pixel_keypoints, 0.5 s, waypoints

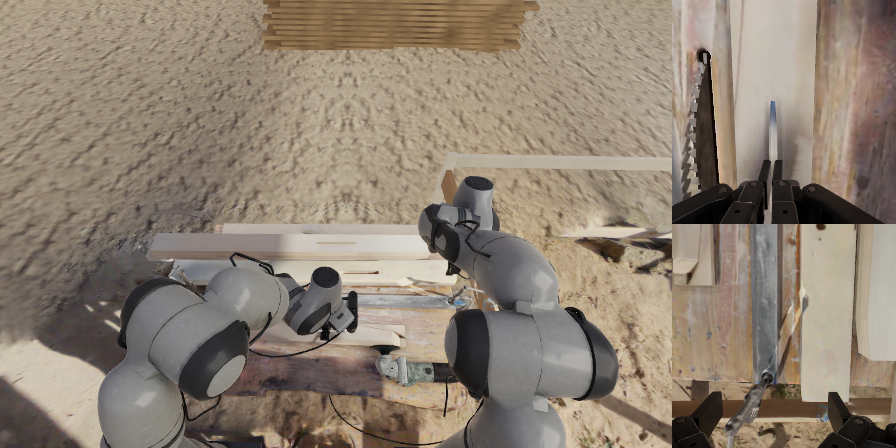R 352 123 1109, 0 64 77, 1 -77 64, 88. L -32 352 1149, -1 64 77, -4 77 -64, 5. Camera 1150, 1 -63 -78

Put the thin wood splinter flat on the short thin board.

R619524500 L490635505490662508491655502
